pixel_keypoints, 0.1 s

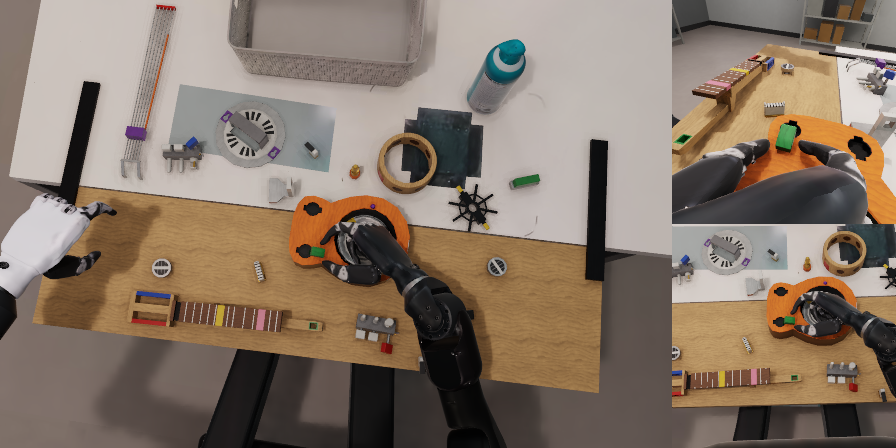R -19 48 983, -93 15 34, -11 -99 13, 25, tips -17 93 168, -16 144 177, -33 104 137, -39 104 115, -53 104 115. L -349 18 876, 52 19 83, 45 -89 -8, 60, tips 41 96 150, 42 176 145, 50 116 106, 63 116 91, 86 113 82. Camera 1038, 0 -20 -98

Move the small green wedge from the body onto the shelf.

R556530503487566500484520501i500500500 L189495500
